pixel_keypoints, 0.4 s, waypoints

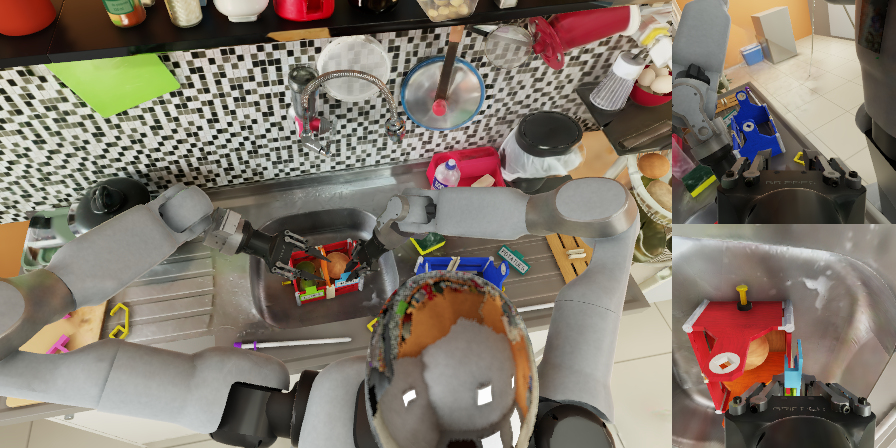R 30 138 1126, -48 59 65, 26 80 -54, 19. L -25 93 878, 86 38 34, -28 91 -29, 39. Camera 1127, 0 -55 -84

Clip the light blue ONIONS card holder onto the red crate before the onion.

R535544511510573507513586513 L435537500484588500492548500
